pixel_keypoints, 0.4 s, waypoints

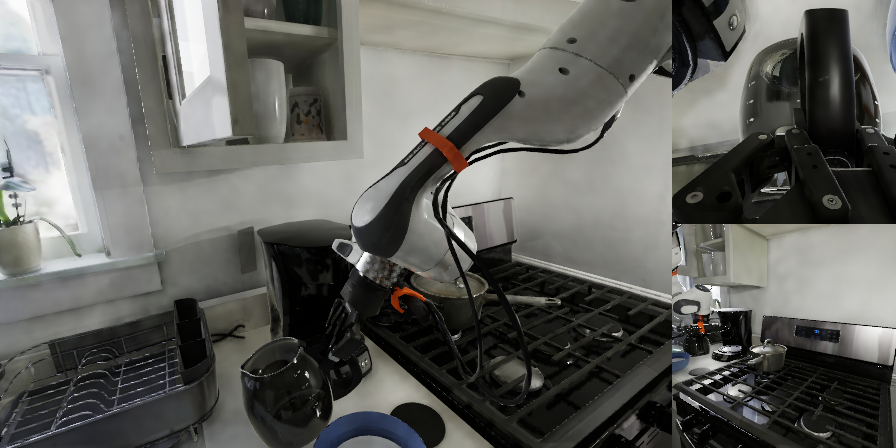R -18 236 577, -49 86 12, 16 22 -96, 29. Camera 494, -5 -97 -22

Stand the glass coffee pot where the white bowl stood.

R524630505489709481490719528
